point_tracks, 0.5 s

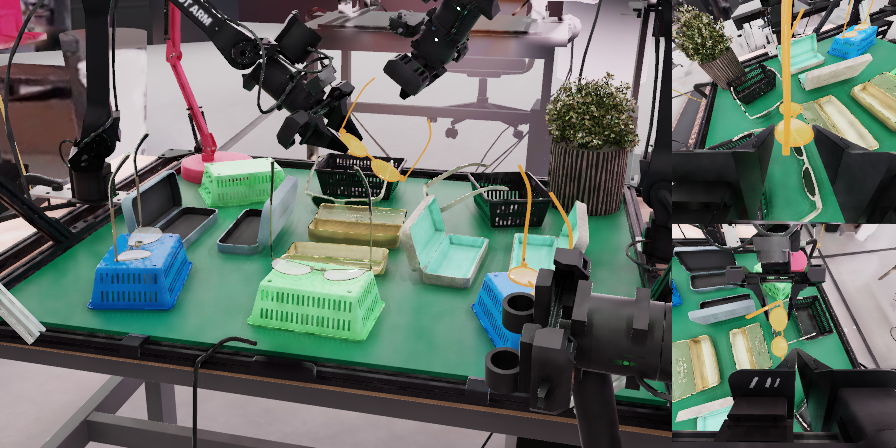R 111 -206 1297, -42 59 69, 52 -47 71, 0. L 21 -136 1369, 75 65 -12, -52 47 -72, 42. Camera 485, 0 -94 -35
0: (445.3, 35.8, 1.214)
1: (403.6, 95.1, 1.290)
2: (409.4, 90.6, 1.304)
10: (295.0, 96.7, 1.384)
11: (339.1, 149.6, 1.347)
12: (358.1, 134.9, 1.391)

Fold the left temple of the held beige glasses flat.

0: (407.8, 14.1, 1.227)
1: (371.8, 76.7, 1.302)
2: (377.9, 72.5, 1.316)
10: (294.9, 96.8, 1.384)
11: (345.7, 144.5, 1.362)
12: (351.8, 139.8, 1.376)
